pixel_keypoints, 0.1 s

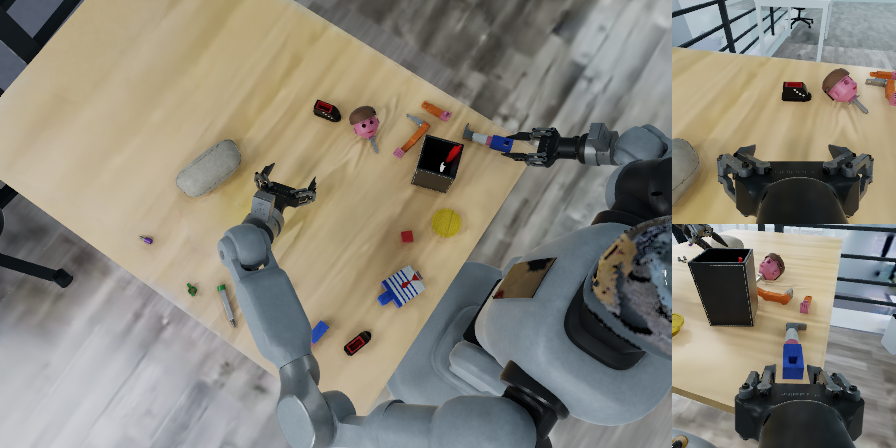R 419 -190 1410, -78 -12 62, 31 -93 21, 43. L -97 -128 1367, 27 -62 74, 94 32 -8, 102. Camera 1356, -1 -22 -97

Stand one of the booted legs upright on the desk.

R720387500667399501674369500 L442463500
